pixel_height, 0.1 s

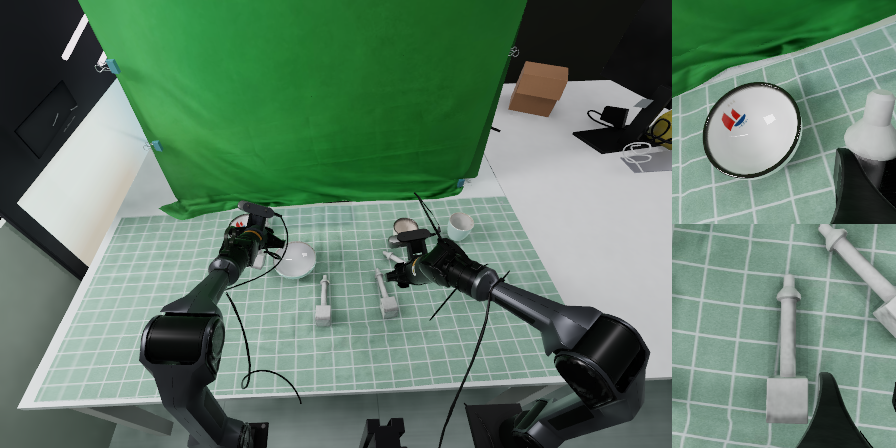R 163 721 423, -10 91 40, 98 2 20, 35. L -216 716 565, 0 66 75, 96 21 -18, 16. Camera 855, -2 77 63, 100 2 0

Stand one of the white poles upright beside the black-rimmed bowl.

R392278108492502497499 L264222156518499495494
